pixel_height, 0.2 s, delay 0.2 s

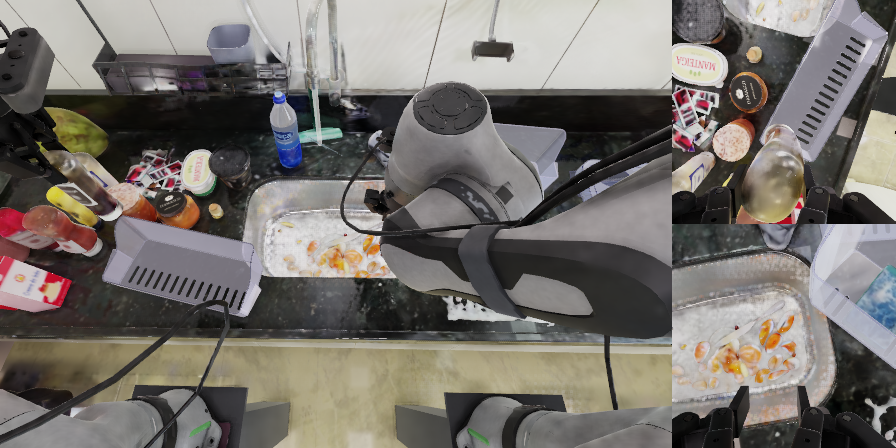R 116 553 315, 3 98 21, 98 1 -19, 44. L -444 387 316, 2 100 -3, 26 -3 -96, 48. Camera 863, -1 88 47, 100 1 0

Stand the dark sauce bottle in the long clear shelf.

R397216310500500500501 L091178477503497501460
